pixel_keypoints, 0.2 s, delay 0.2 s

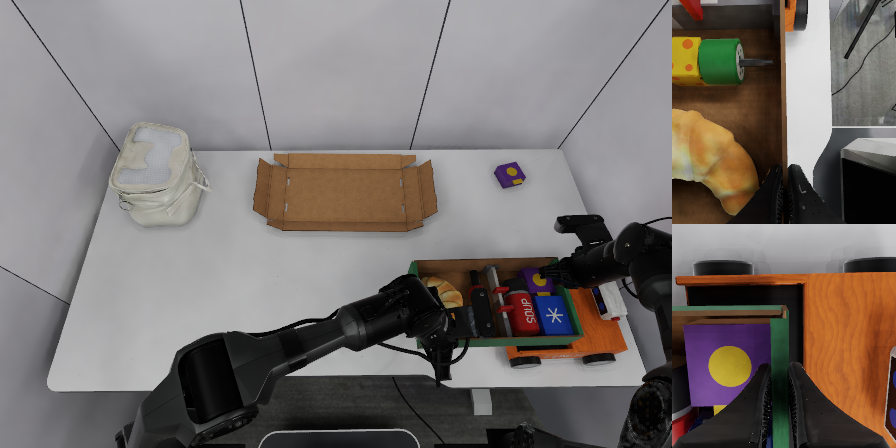R 421 100 759, -1 30 95, 100 -2 2, 9. L 192 202 702, 42 44 79, 3 87 -50, 3. Camera 856, 0 -49 -87

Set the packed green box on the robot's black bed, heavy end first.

R766559510720578510731577510 L598649519615680519613666515
